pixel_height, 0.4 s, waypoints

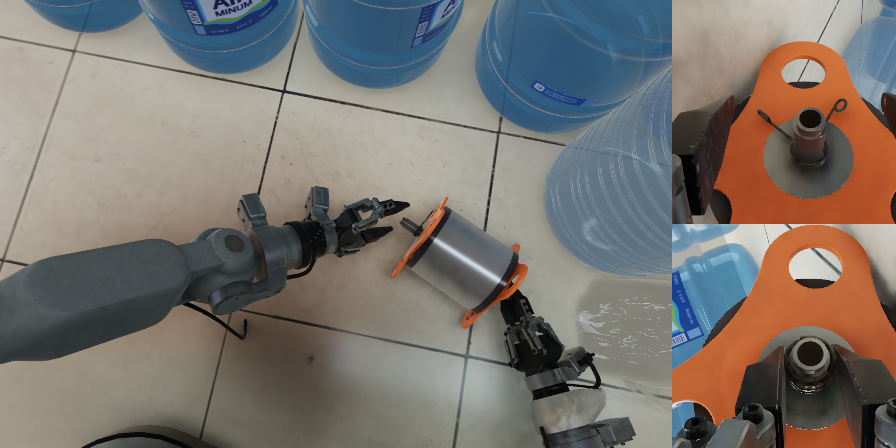R 276 712 34, -23 27 94, -22 92 -32, 22. L 104 712 150, 85 43 31, 29 -86 41, 66. Camera 772, 1 98 19, 100 -1 0

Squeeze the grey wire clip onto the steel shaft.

R511292061500500500494 L385210071501498500501
